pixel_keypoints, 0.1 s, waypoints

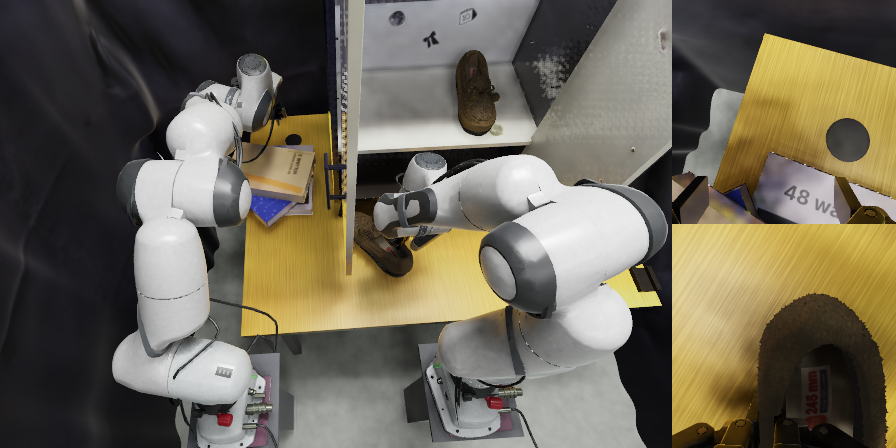R 185 60 1137, -6 57 82, -81 45 -38, 12. L -235 -318 1271, -10 18 98, 94 -31 15, 88. Camera 1118, -2 -47 -88

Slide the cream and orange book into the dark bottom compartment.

R571495500566529498561533502 L429342544448359539417371541
